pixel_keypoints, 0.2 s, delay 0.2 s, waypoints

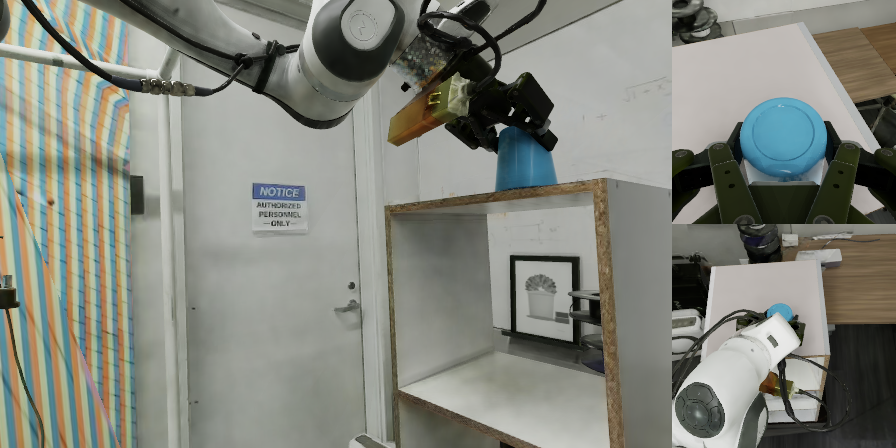R 262 -101 500, 77 59 23, 32 -6 -94, 64. Camera 250, -4 -100 3

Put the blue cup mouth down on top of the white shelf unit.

R629305502676397472702387550
